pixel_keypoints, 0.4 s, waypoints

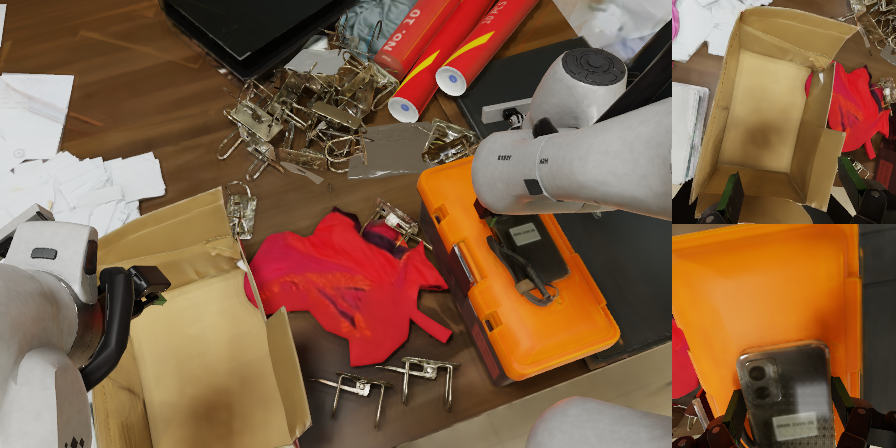R 280 -16 973, 0 46 89, 95 -26 14, 80. L -236 113 695, 4 16 99, 74 -67 8, 88. Camera 1049, 0 -46 -89

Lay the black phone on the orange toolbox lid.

R696428501643501501704475501 L246650500328603500259696500
